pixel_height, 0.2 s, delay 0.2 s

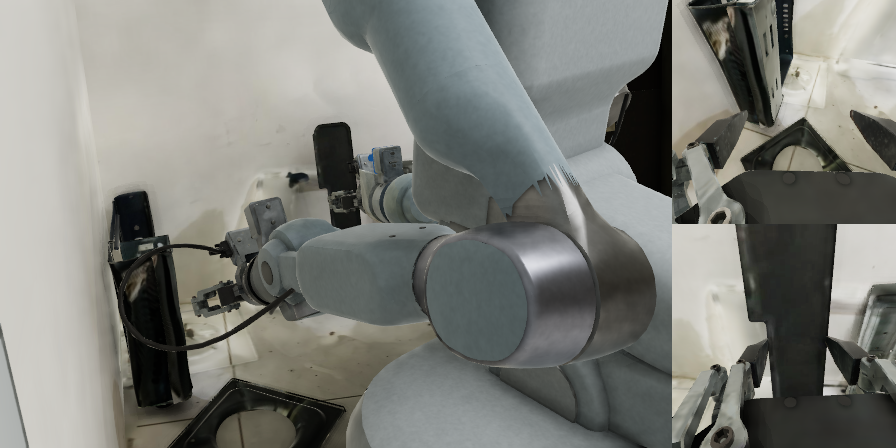R 16 527 1273, -36 33 87, 93 0 38, 61. L -155 532 893, -42 58 70, 85 0 52, 101. Camera 762, 0 42 91, 100 0 0

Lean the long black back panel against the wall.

R358197222507509502493
